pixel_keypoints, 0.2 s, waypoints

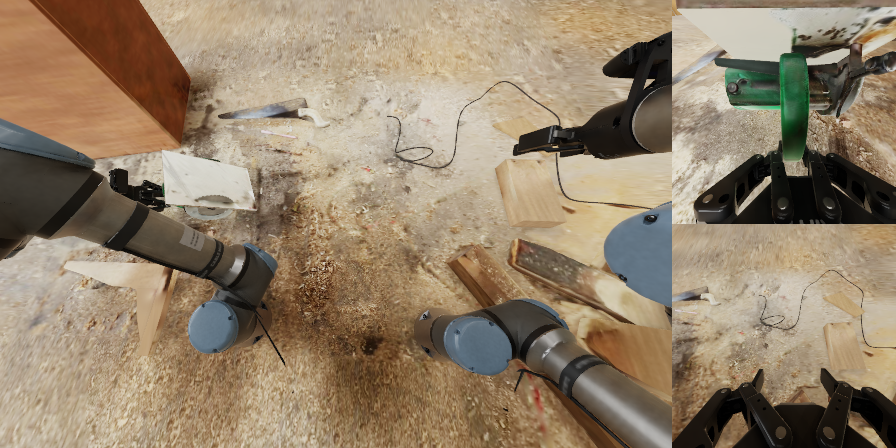R 400 -144 418, 5 -12 99, 100 6 -4, 87. L -613 -92 799, 68 3 73, 34 88 -34, 31. Camera 765, -2 -35 -93

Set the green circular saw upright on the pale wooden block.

R775363500670390500730394500 L294455485338464493338458480
